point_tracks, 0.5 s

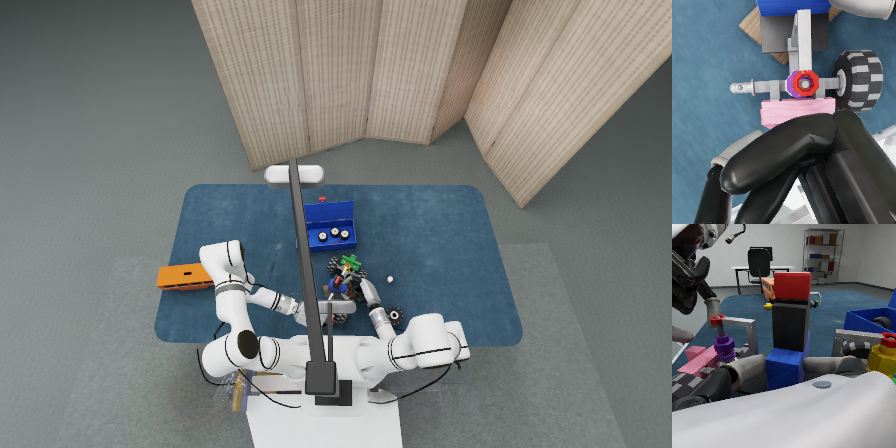R 29 252 1235, -97 -9 21, 18 -86 47, 31, tips -2 92 127, -16 120 152, -14 79 81, -30 80 71, -46 83 61. L -69 339 1187, 12 31 94, 87 43 -25, 34, tips 0 89 126, 20 121 148, 18 80 81, 34 81 71, 54 79 71. Camera 1288, -1 -48 -88
0: (374.6, 293.1, 1.210)
1: (342.5, 295.4, 1.223)
2: (344.7, 282.7, 1.247)
3: (-0.002, 0.092, 0.127)
4: (-0.016, 0.120, 0.152)
5: (-0.014, 0.079, 0.081)
6: (-0.030, 0.080, 0.071)
7: (-0.046, 0.083, 0.061)
10: (311.1, 313.5, 1.074)
11: (323.6, 318.7, 1.180)
12: (311.3, 311.4, 1.194)
13: (0.000, 0.089, 0.126)
14: (0.020, 0.121, 0.148)
15: (0.018, 0.080, 0.081)
16: (0.034, 0.081, 0.071)
17: (0.054, 0.079, 0.071)

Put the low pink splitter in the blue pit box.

0: (375.3, 293.1, 1.211)
1: (344.0, 291.3, 1.232)
2: (344.8, 286.4, 1.242)
4: (-0.016, 0.120, 0.151)
10: (313.3, 315.7, 1.075)
11: (325.1, 320.8, 1.182)
12: (313.4, 313.4, 1.195)
16: (0.033, 0.081, 0.071)
